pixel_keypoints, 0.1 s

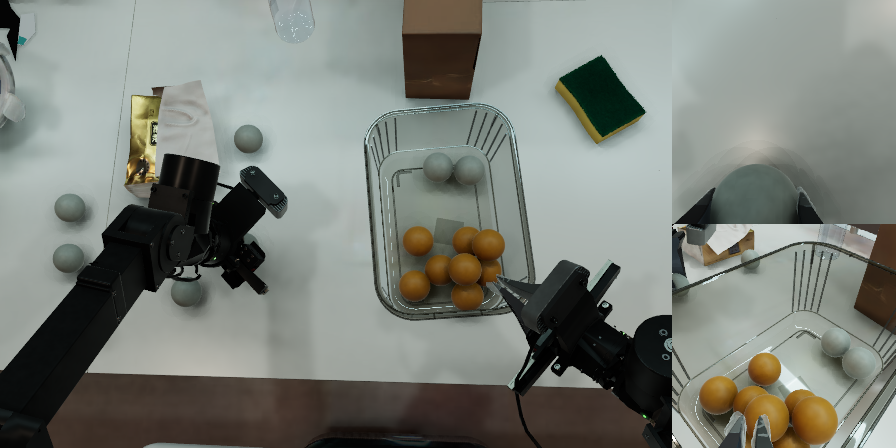R 186 70 703, -66 -49 57, 66 -74 12, 6. L -124 30 852, 28 7 96, 68 69 -25, 33. Camera 845, -8 -26 -96

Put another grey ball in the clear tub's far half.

R765701516661621523679592524 L364525488418548491397513488
